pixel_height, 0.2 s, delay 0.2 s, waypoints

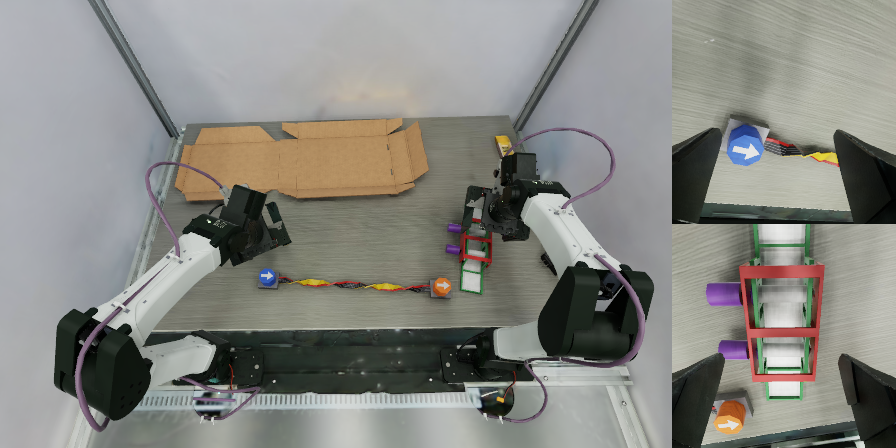R 359 752 413, 9 92 38, 97 0 -23, 93. L -180 746 373, 3 86 52, 92 -22 32, 93. Camera 853, -1 87 50, 100 2 0

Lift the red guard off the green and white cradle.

R481236065502501500500
